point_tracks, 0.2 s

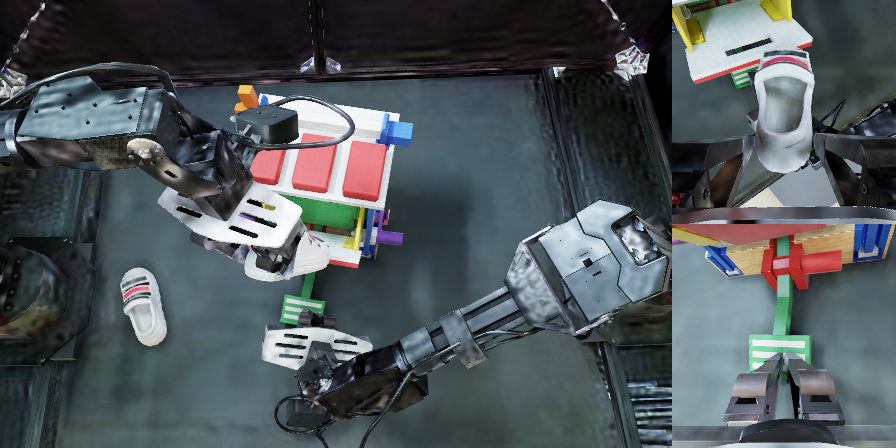R -43 145 818, -22 -25 94, 95 18 27, 0. L -77 41 575, 29 51 81, 84 26 -47, 45. Camera 837, -1 -39 -92
0: (323.7, 355.9, 0.705)
1: (301.8, 317.5, 0.815)
2: (314.3, 319.2, 0.820)
10: (211.0, 202.5, 0.477)
11: (289.2, 271.7, 0.559)
12: (242.0, 253.7, 0.590)

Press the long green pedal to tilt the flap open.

0: (323.6, 355.0, 0.699)
1: (301.0, 316.3, 0.809)
2: (313.5, 318.1, 0.814)
10: (211.0, 202.6, 0.478)
11: (272.2, 265.3, 0.570)
12: (257.7, 259.8, 0.580)
